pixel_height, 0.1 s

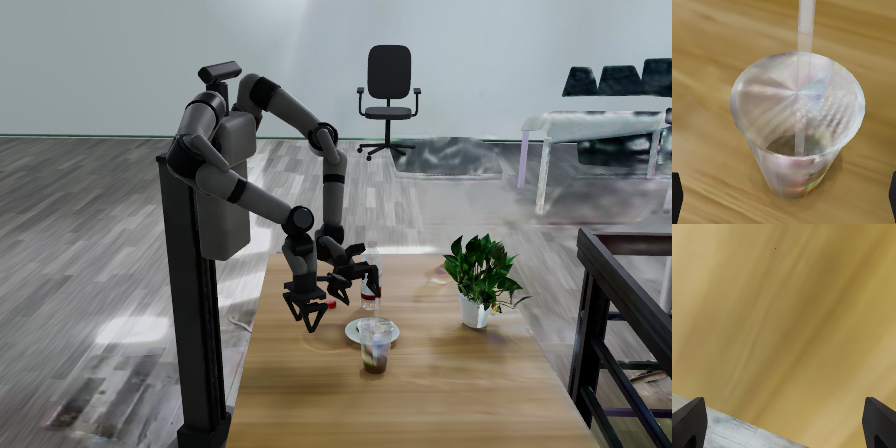R -74 757 1383, -1 100 -1, 50 0 -86, 65. L 70 760 1524, 40 43 -81, -90 0 -45, 89. Camera 922, 0 34 94, 100 0 0

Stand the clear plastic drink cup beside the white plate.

R305322165500500500502 L362296166500499500501
